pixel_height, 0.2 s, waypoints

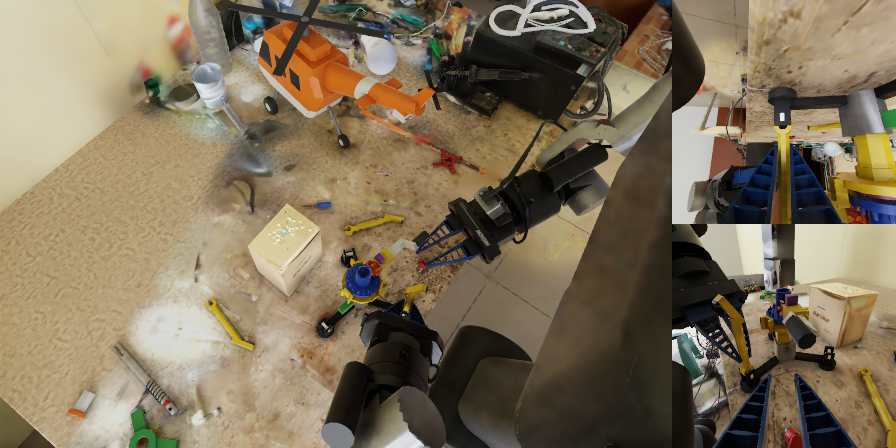R 156 651 294, -87 26 -42, -43 0 90, 22. L 118 666 211, 25 65 72, -94 -2 35, 11. Camera 733, 0 88 48, 100 0 0

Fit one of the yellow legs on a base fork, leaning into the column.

R427256083500500500499 L407306063500500500489
